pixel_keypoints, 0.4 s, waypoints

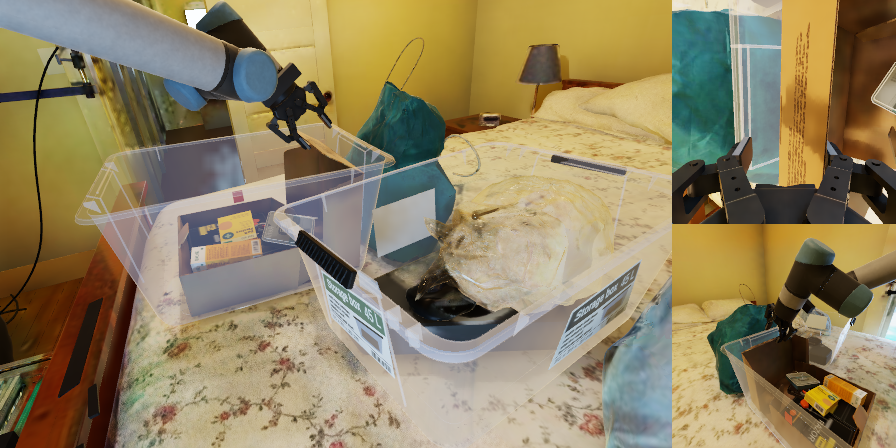R -45 -202 820, 60 58 54, -70 71 2, 58. Camera 498, -9 -88 -47

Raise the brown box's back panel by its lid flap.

R470281510501352512482367501
